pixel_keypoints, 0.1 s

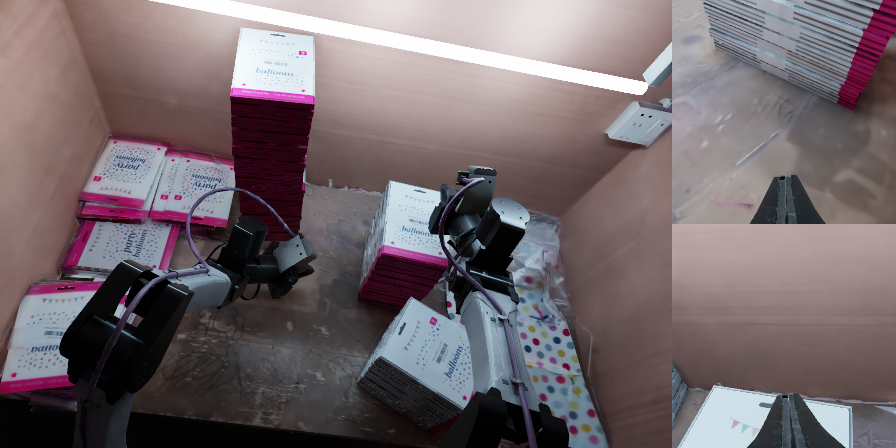R 205 -62 799, -14 -68 72, 97 5 24, 0. L -61 100 915, 75 9 66, 36 78 -51, 0. Camera 893, 15 -54 -83

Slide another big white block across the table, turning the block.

R664548507634490524644494524 L432580511481599501479587503
